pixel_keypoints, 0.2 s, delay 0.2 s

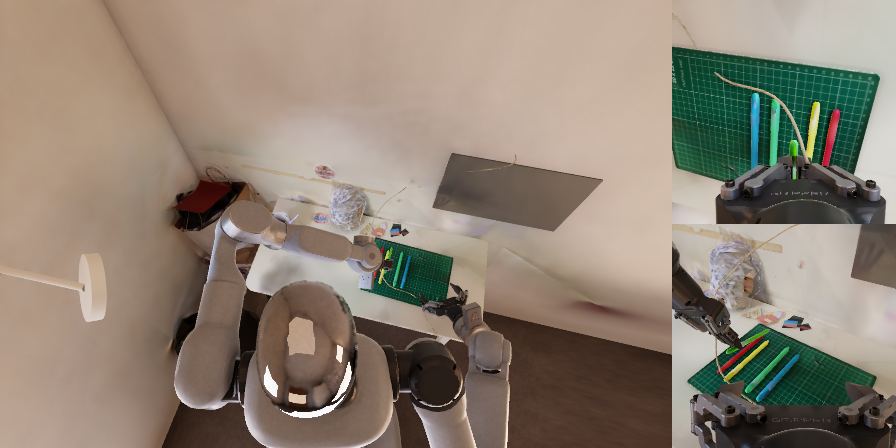R 310 201 1222, -23 -39 89, 96 -26 13, 102. L 176 151 1360, 35 21 91, -93 -5 37, 5. Camera 1330, -2 -49 -87

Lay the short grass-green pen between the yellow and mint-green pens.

L544570526550576522554577524
